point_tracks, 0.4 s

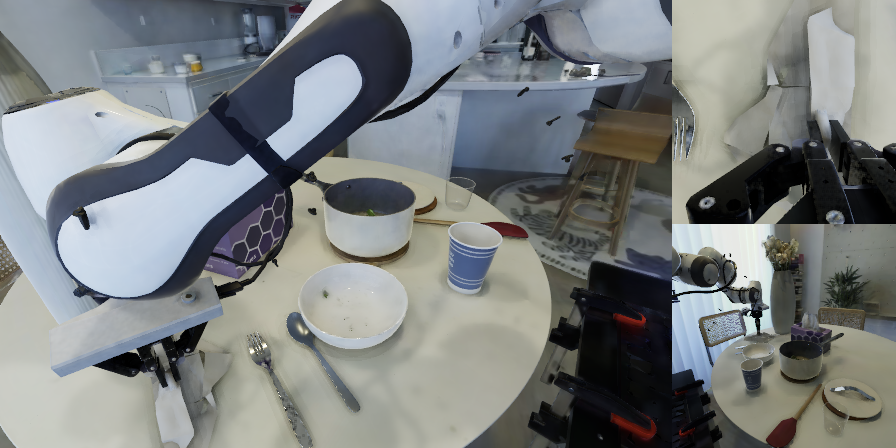R -221 195 445, 2 87 50, -86 27 -43, 9. Camera 435, -2 -87 -50
0: (140.6, 304.2, 0.385)
1: (180.1, 367.3, 0.451)
2: (156.8, 377.1, 0.439)

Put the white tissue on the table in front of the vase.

0: (143.7, 303.2, 0.385)
1: (179.6, 367.8, 0.449)
2: (163.3, 374.7, 0.441)
